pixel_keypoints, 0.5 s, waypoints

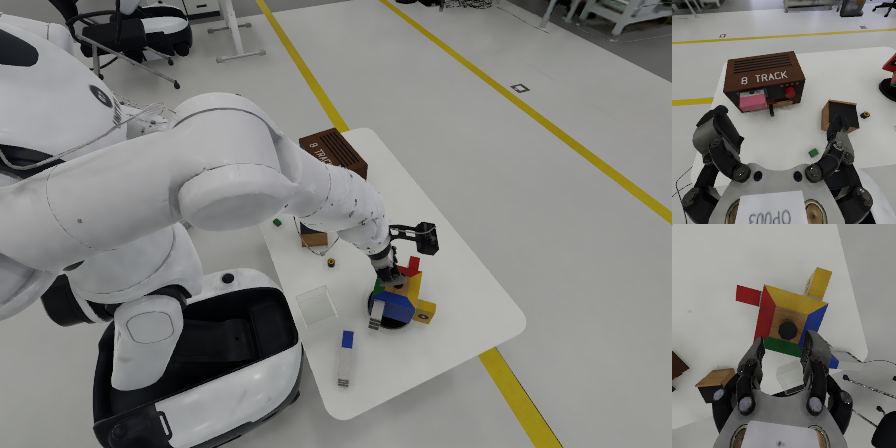R 140 116 777, 43 56 71, -3 79 -61, 53. L -200 -213 991, 91 -4 40, 29 75 -59, 120. Camera 865, 0 -62 -78

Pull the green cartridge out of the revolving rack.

R537583369540577411561621414 L394393500
